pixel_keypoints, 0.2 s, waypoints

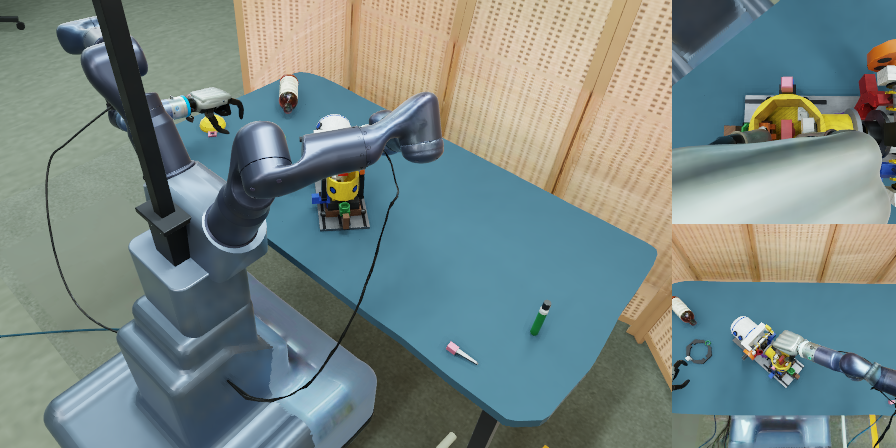R 27 -147 1380, -44 71 55, -12 -65 75, 23, tips -10 93 117, -27 113 147, -30 77 98, -43 78 81, -58 81 72. L -295 -287 1552, 57 63 53, 57 -76 31, 55, tips -2 84 128, 14 127 150, 17 78 90, 32 83 76, 51 85 69. Camera 994, 1 -72 -69

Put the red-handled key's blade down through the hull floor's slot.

R532361504511423506509411501r500500500 L369304500407336501389367499t500500500i500499500
